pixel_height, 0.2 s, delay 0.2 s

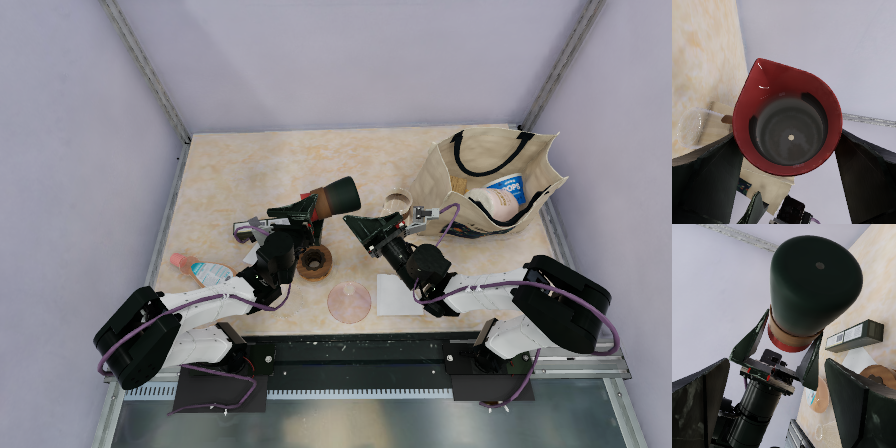R 13 718 426, -56 -13 82, 17 95 26, 85. L -81 740 483, 17 11 98, -12 -98 13, 75. Camera 942, -3 86 51, 100 4 0

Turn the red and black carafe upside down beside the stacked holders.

R350218231499499503501 L313201232508498489459
